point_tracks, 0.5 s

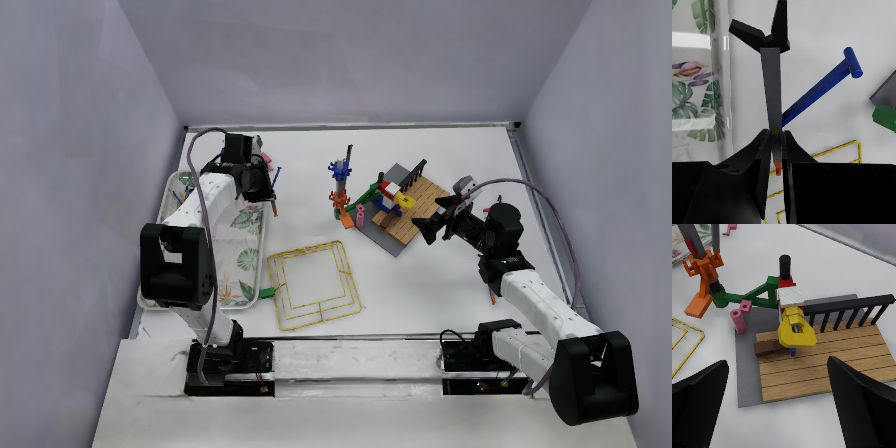R 223 -34 907, -65 -57 51, 75 -57 32, 82. L -177 -79 1006, 21 -7 97, 95 -21 -22, 9. Camera 959, 0 -50 -87
0: (469.0, 239.3, 0.846)
1: (413.5, 222.2, 0.891)
2: (442.0, 198.5, 0.924)
10: (250.9, 194.3, 0.889)
11: (275.1, 193.2, 1.003)
12: (265.4, 195.6, 1.009)

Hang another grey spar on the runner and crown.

0: (469.0, 239.2, 0.846)
1: (413.4, 222.3, 0.891)
2: (442.2, 198.4, 0.924)
10: (267.6, 198.6, 0.857)
11: (292.6, 175.3, 0.947)
12: (285.8, 176.1, 0.955)
